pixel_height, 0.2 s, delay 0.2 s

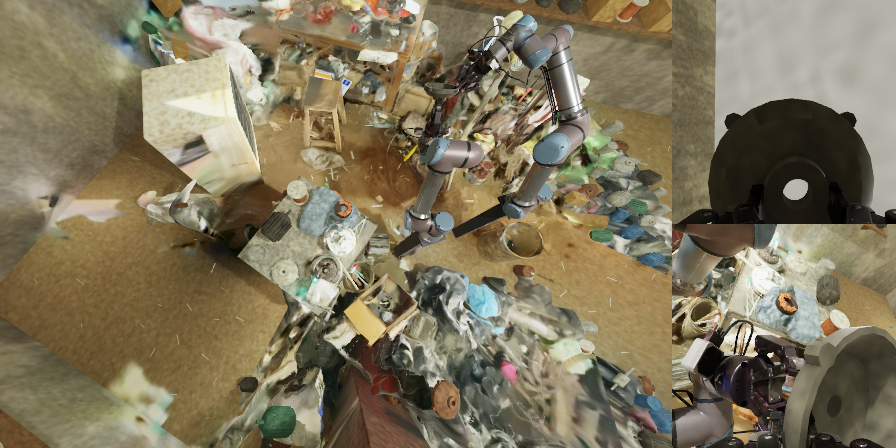R 563 883 912, -61 73 -31, -77 -45 44, 18. L 502 922 899, -5 -86 51, -17 -50 -85, 50. Camera 1449, 0 96 28, 100 0 0

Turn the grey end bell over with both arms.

R449093589545500505482 L431100541544500504460
